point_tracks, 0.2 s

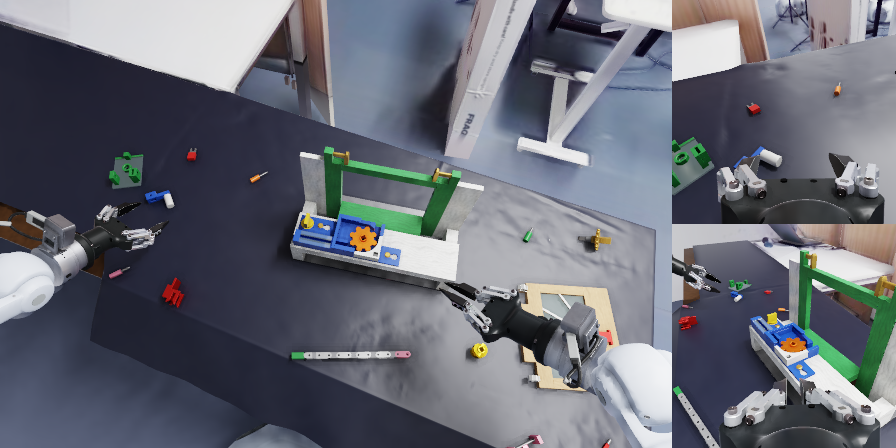R 193 112 729, -63 -31 71, 69 -65 32, 15. L -403 -23 919, 39 -40 83, 84 52 -14, 78. Camera 898, 0 -44 -90
0: (510.8, 321.3, 0.643)
1: (441.0, 295.4, 0.723)
2: (453.1, 281.4, 0.734)
10: (106.3, 236.6, 0.820)
11: (169.9, 225.1, 0.912)
12: (135.0, 202.0, 0.926)

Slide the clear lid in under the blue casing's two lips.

0: (510.7, 321.4, 0.643)
1: (440.9, 295.5, 0.723)
2: (452.9, 281.5, 0.734)
10: (99.7, 226.9, 0.837)
11: (157.5, 209.6, 0.937)
12: (117.6, 196.8, 0.946)
